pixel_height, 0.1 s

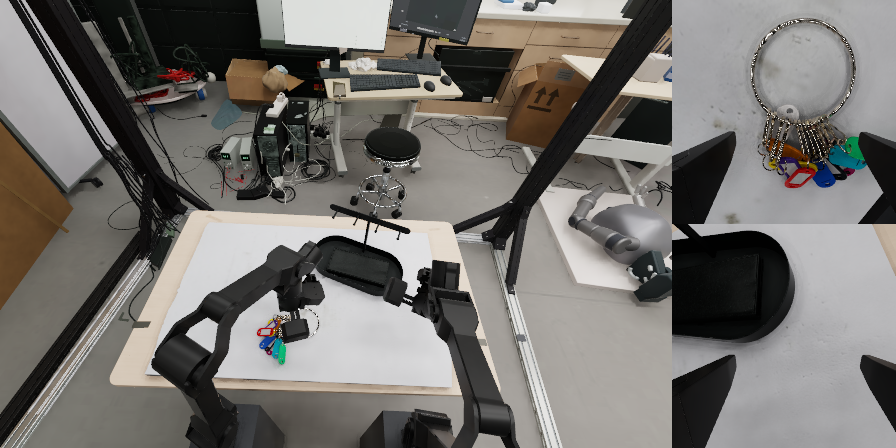R 223 715 364, -9 82 56, 92 28 -26, 84. L -100 759 333, -7 100 -3, 28 -1 -96, 86. Camera 833, 2 75 66, 100 -3 0

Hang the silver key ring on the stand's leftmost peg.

R412300118500500500501 L289317074500502501499
